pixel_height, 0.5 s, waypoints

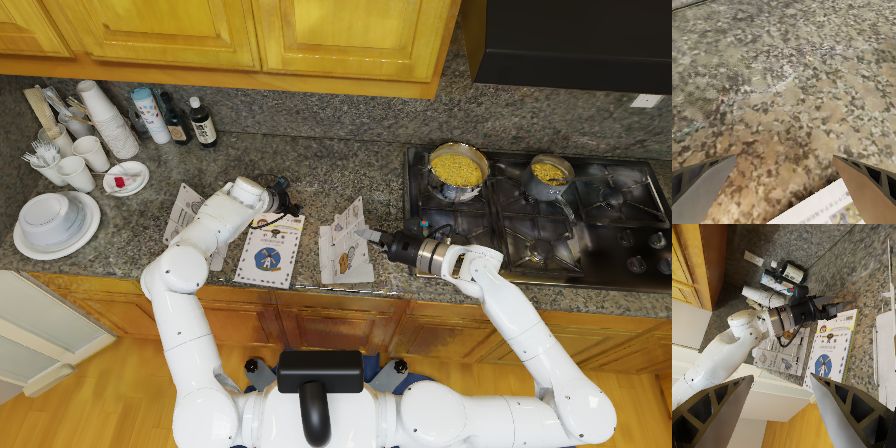R 77 876 516, -84 29 46, 41 89 19, 44. L -134 1111 776, 37 79 50, 80 0 -60, 77. Camera 1146, 1 85 53, 100 -1 0

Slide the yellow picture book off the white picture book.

R361235269500500500501 L289211010500500500501
